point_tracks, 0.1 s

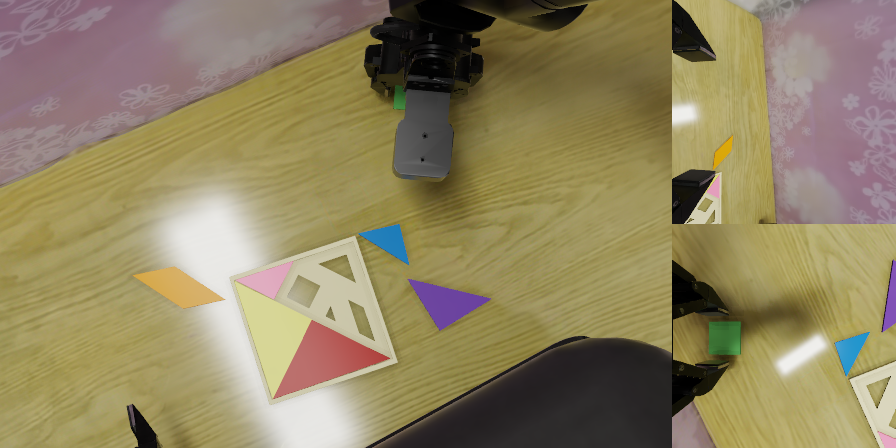R 81 -139 1092, 0 16 99, -100 -9 1, 52. L -216 158 875, -25 -69 68, 95 -30 4, 107. Camera 1080, 0 -16 -99
0: (428.1, 45.6, 0.973)
1: (454.3, 87.7, 1.091)
2: (381.8, 81.0, 1.092)
10: (77.8, 556.4, 0.793)
11: (141.2, 397.0, 0.878)
12: (-12.7, 446.9, 0.872)

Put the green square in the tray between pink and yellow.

0: (428.0, 46.0, 0.976)
1: (454.1, 88.0, 1.094)
2: (381.9, 81.3, 1.095)
